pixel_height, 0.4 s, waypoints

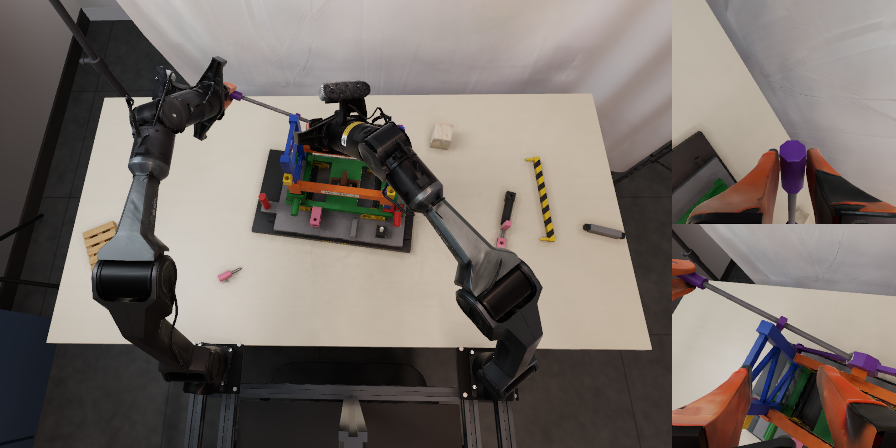R -43 672 432, -45 66 60, 89 33 30, 50. L -244 689 528, 25 65 72, 42 -74 52, 17. Camera 980, -3 94 33, 100 3 0

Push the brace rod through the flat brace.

R324127308500500500501 L259105259489496501483
